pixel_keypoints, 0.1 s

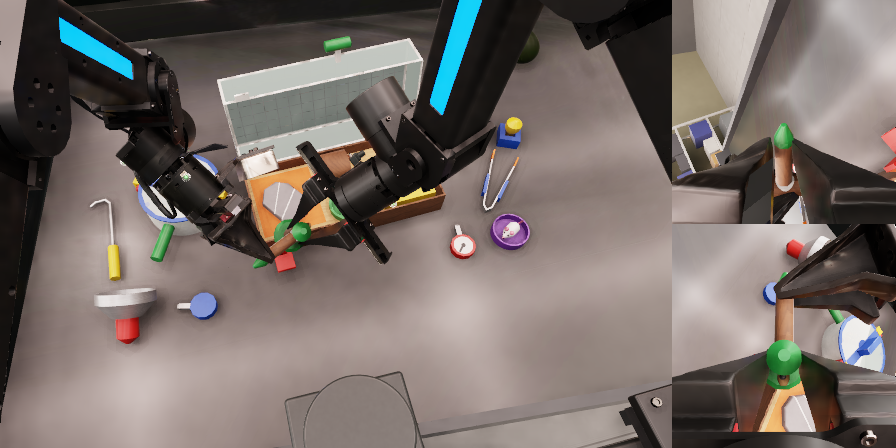R -45 10 626, -72 43 54, -58 -80 -14, 22. L -90 36 606, 67 66 32, -43 0 90, 14. Camera 713, 0 -48 -88

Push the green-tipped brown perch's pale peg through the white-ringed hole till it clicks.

R535444499467520495458502500 L347446495422544487426545507
